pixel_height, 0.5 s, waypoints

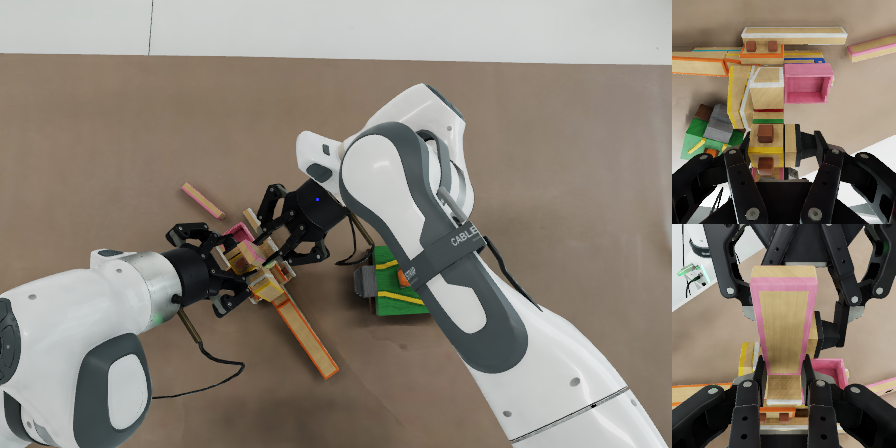R -98 672 58, -70 52 -49, -57 0 82, 31. L -137 676 50, 41 87 28, -57 0 82, 64. Camera 864, 2 99 15, 100 -2 0

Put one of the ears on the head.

R253259192497500504469 L247253192501500497460
